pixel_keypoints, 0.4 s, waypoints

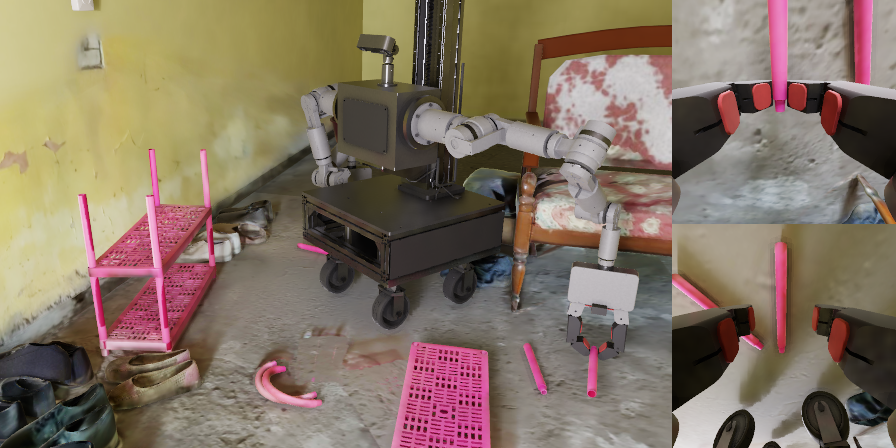R 71 22 2698, 2 94 34, 97 -10 22, 106. L 767 394 1777, 0 94 33, -90 -15 42, 3. Camera 1042, 0 -94 -34

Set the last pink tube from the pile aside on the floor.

R515471500501510499528506500 L757658509748711507753713509
